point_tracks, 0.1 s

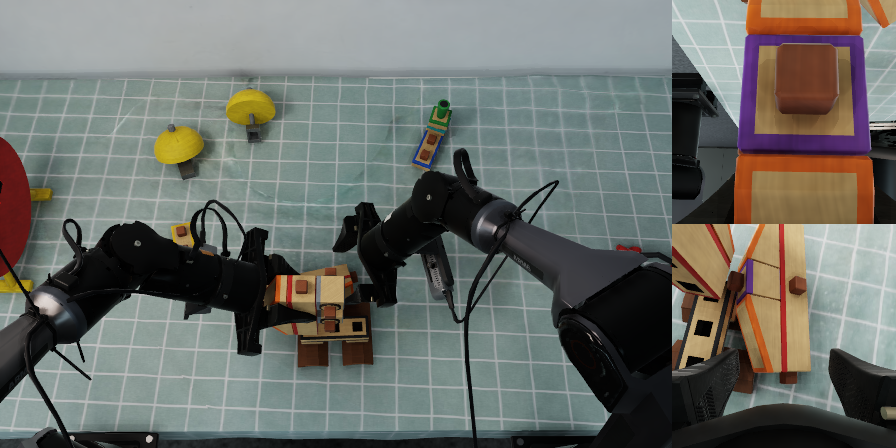R 18 70 837, -50 43 75, -19 -90 39, 73. L -40 94 707, 77 27 58, 1 -91 40, 31. Camera 852, 0 -40 -92
0: (397.5, 238.3, 0.746)
1: (355.7, 304.0, 0.819)
2: (342.6, 243.3, 0.854)
10: (213.9, 281.2, 0.637)
11: (303.5, 281.6, 0.717)
12: (302.1, 323.0, 0.696)

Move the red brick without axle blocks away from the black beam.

0: (395.5, 242.8, 0.753)
1: (354.8, 308.8, 0.825)
2: (340.9, 247.7, 0.861)
10: (214.0, 281.1, 0.637)
11: (303.1, 293.8, 0.711)
12: (302.6, 309.9, 0.703)
